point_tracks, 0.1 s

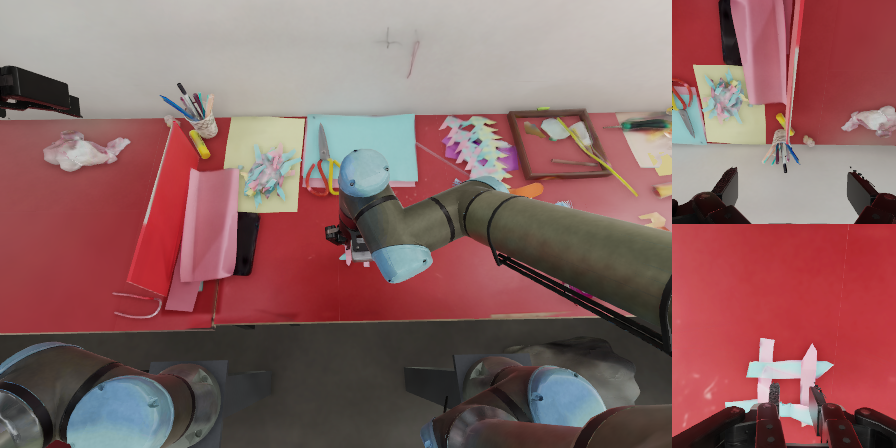R 44 45 761, 0 39 92, -100 8 -4, 27. L -370 -145 407, -1 -11 99, -100 2 -1, 87. Camera 758, 1 -39 -92
0: (358.0, 223.1, 0.651)
1: (364.6, 242.6, 0.762)
2: (344.8, 244.3, 0.760)
10: (-80.5, 75.0, 0.288)
11: (-3.0, 108.9, 0.407)
12: (83.6, 107.6, 0.408)

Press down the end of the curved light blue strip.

0: (359.7, 214.4, 0.657)
1: (365.9, 234.9, 0.769)
2: (346.5, 236.5, 0.767)
